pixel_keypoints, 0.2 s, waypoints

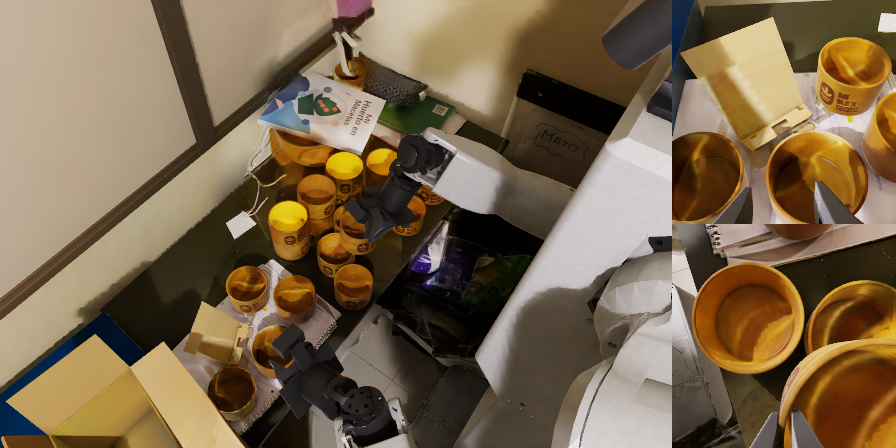R 70 25 996, -38 72 58, -57 -68 46, 6. L -91 220 819, -64 -19 74, 67 -61 43, 27. Camera 974, 0 -58 -82

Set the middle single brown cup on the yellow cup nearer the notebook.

R559452503535525503529515500 L491749499456684501433719498
